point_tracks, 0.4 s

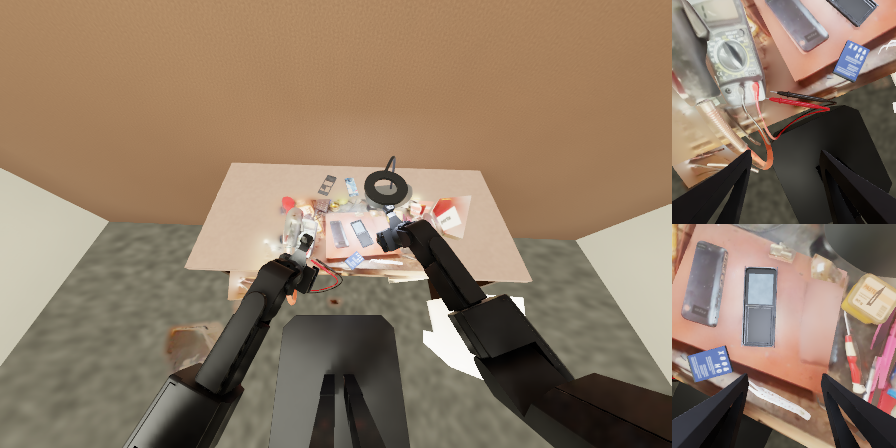R 177 47 654, -19 13 97, 91 -36 23, 66. L -94 136 561, 17 12 98, 90 38 -20, 61. Base. Camera 683, 1 -50 -87
0: (406.1, 234.9, 0.537)
1: (376.4, 242.2, 0.644)
2: (397.3, 232.9, 0.663)
10: (287.5, 275.3, 0.444)
11: (316.3, 275.4, 0.553)
12: (292.9, 263.9, 0.570)
base: (0.000, 0.000, 0.000)

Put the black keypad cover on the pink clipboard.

0: (406.7, 235.0, 0.535)
1: (376.7, 242.3, 0.642)
2: (397.8, 232.9, 0.662)
10: (287.4, 275.3, 0.444)
11: (316.4, 275.4, 0.553)
12: (292.7, 263.8, 0.570)
